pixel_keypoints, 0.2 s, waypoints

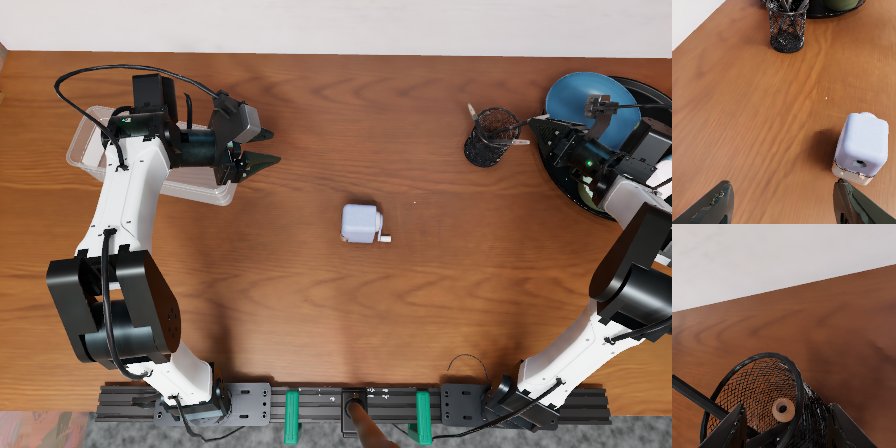R 389 -189 878, -56 -63 53, 77 -15 62, 33. L -109 -123 756, 86 -8 50, 27 90 -33, 43. Camera 895, 1 -33 -94

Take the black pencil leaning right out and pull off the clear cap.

R756388494695335493710335497 L359388499438414499428362501
